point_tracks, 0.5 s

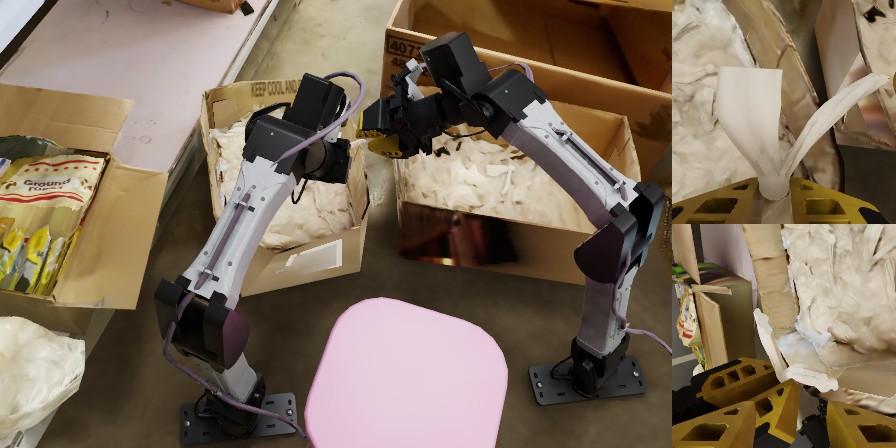R 52 -137 1035, -82 24 52, 56 46 68, 31. L -9 -99 1048, 24 0 97, 95 18 -24, 11. Camera 1145, 0 -52 -86
0: (436.5, 113.0, 0.973)
1: (359.9, 128.9, 1.018)
2: (377.0, 146.6, 1.053)
10: (309.8, 154.5, 0.932)
11: (339.8, 163.9, 1.044)
12: (321.7, 160.9, 1.052)

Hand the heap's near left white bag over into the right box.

0: (436.2, 112.7, 0.972)
1: (359.4, 127.6, 1.016)
2: (376.5, 145.5, 1.052)
10: (311.6, 154.3, 0.935)
11: (338.7, 164.1, 1.049)
12: (322.7, 161.6, 1.055)
